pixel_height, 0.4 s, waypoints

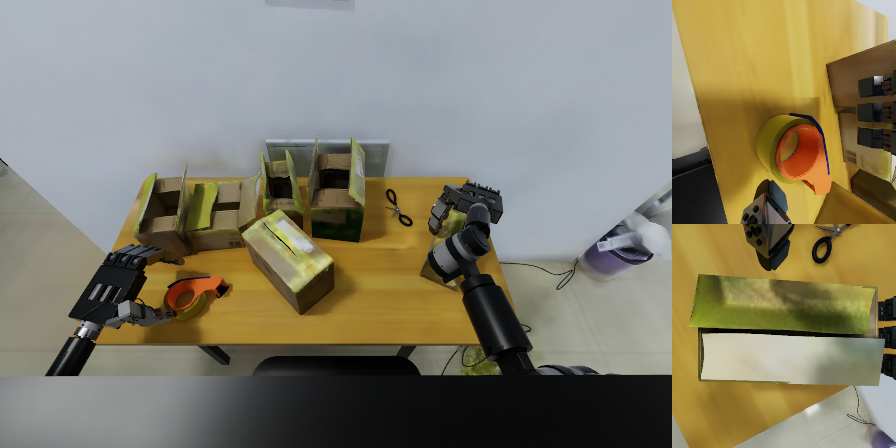R 317 751 529, -28 90 -33, -86 -39 -34, 114, tips -109 -42 144, -160 -172 130, -135 -194 129, -108 -212 121. L -430 766 322, 21 98 5, -44 5 90, 114, tips -109 43 144, -160 174 131, -134 194 129, -107 213 121. Base. Head 0 54. Camera 860, 0 81 58, 100 0 0

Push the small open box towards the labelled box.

R444233109501501501499t500500500i500500500m500500500r501501500 L166297094500500500500t500500500 B500500500 E500500
